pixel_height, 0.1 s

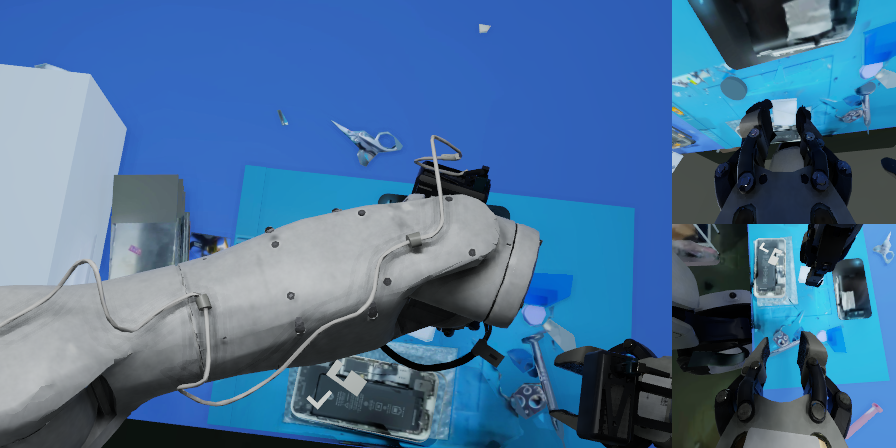R 212 797 45, -74 66 14, 19 0 98, 40. L 89 838 124, 0 100 0, 95 0 -31, 30. Camera 885, 0 97 25, 100 0 0

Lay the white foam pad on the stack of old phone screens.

R561390090500500501501 L400304060501517500493
